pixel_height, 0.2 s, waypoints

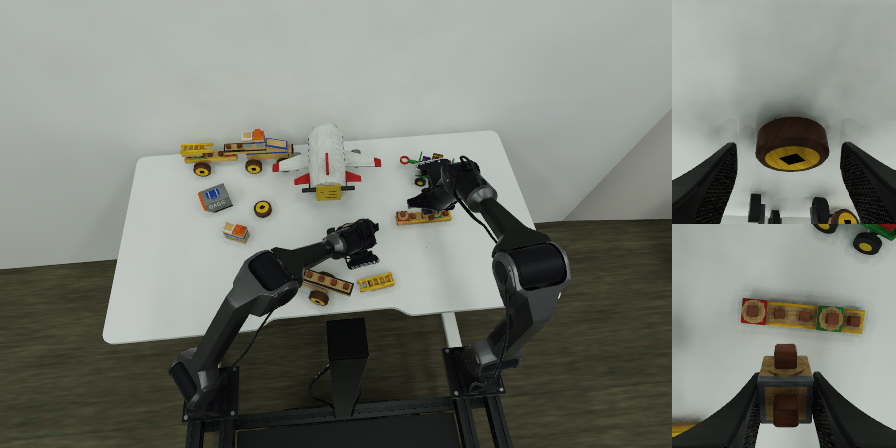R 235 862 541, -5 97 25, 98 0 19, 31. L 22 979 527, -14 87 48, -96 0 -29, 69. Camera 1007, -1 87 50, 100 1 0

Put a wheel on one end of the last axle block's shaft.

R430208145500500500469 L344234019500498500501
